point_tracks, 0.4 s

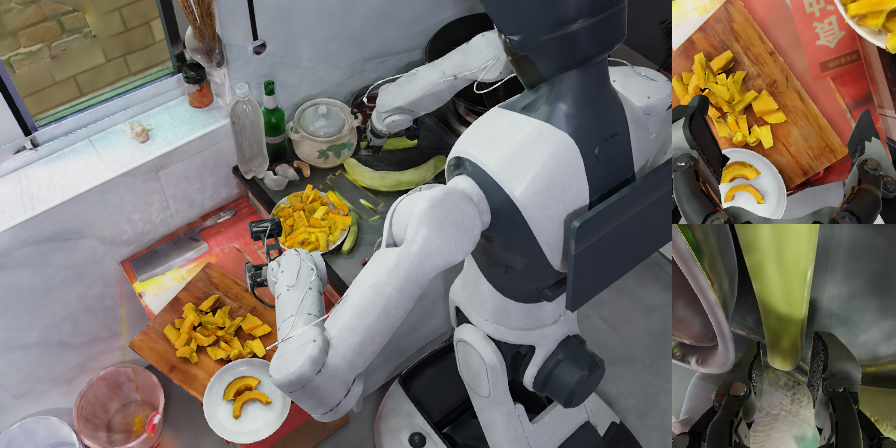R 86 -219 1785, -24 28 93, 13 96 -25, 37. L -145 108 1444, -30 4 95, 94 -18 30, 99. Camera 1326, 0 -60 -80
0: (380.0, 128.2, 1.673)
1: (365.4, 136.5, 1.792)
2: (368.4, 155.5, 1.778)
10: (283.5, 273.8, 1.329)
11: (296.9, 266.6, 1.462)
12: (246.1, 277.1, 1.426)

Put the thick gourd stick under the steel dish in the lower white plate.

0: (379.8, 128.3, 1.673)
1: (366.1, 142.9, 1.787)
2: (367.2, 149.5, 1.782)
10: (290.4, 250.1, 1.353)
11: (300.2, 244.7, 1.484)
12: (255.1, 252.1, 1.451)
